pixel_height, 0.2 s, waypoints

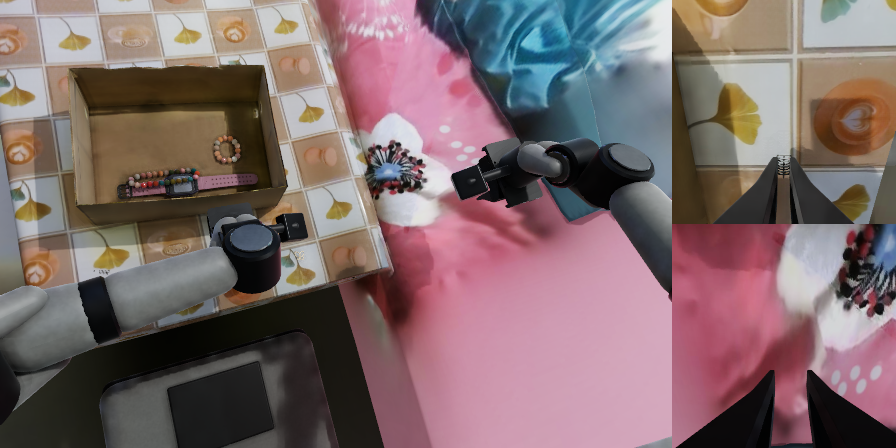R 434 623 262, -1 100 0, -34 0 94, 21. L 30 746 161, 0 100 3, 25 3 -97, 7. Camera 798, 26 93 27, 96 -27 0

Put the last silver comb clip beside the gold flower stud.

R481190175500500500500 L208258051498501500494
